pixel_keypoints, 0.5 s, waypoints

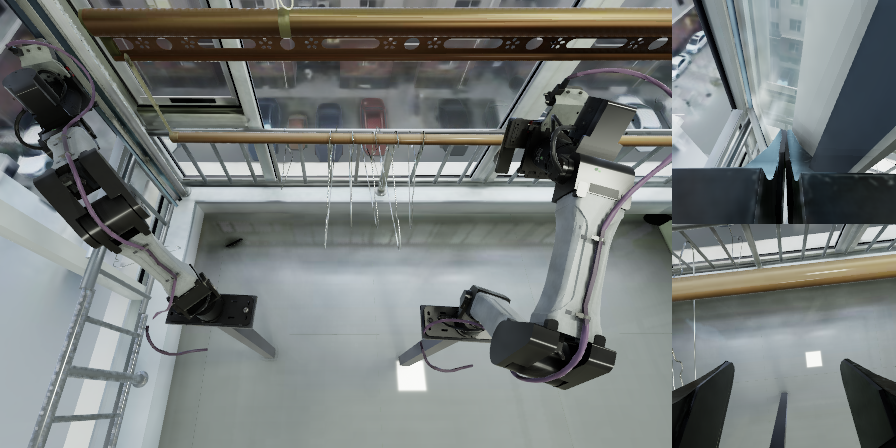R 375 -134 697, 5 -45 89, 100 7 -2, 87. L -604 -329 812, -27 -81 52, 96 -26 10, 0. Camera 857, 0 -46 -89

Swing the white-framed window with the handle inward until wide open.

R713431500 L270306517291254509282254511
